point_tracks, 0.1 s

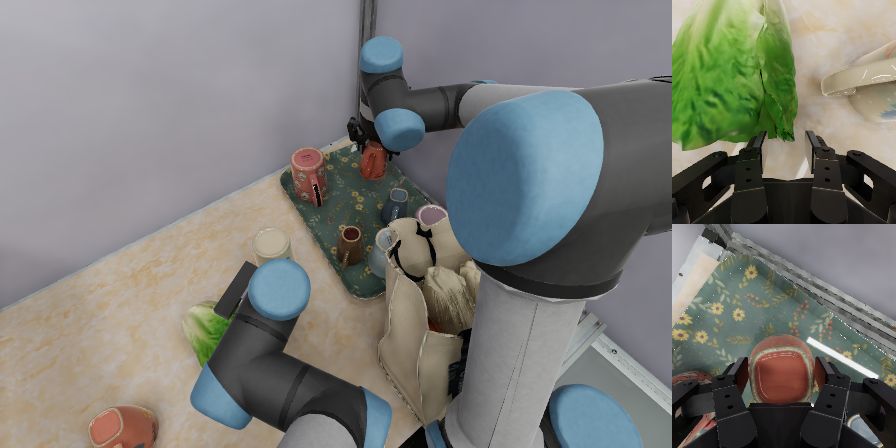R 97 -177 895, 6 41 91, 92 34 -22, 58. L -130 194 702, -22 40 89, 44 -77 46, 34. Camera 757, 0 -59 -81
0: (377.5, 119.6, 0.786)
1: (360.8, 147.5, 0.903)
2: (390.5, 157.0, 0.887)
10: (272.3, 312.8, 0.595)
11: (275.5, 312.1, 0.714)
12: (261.0, 337.3, 0.689)

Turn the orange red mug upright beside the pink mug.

0: (375.2, 117.0, 0.725)
1: (348.8, 152.3, 0.823)
2: (364.3, 158.5, 0.827)
10: (261.7, 308.8, 0.533)
11: (275.7, 294.9, 0.662)
12: (248.1, 343.1, 0.625)
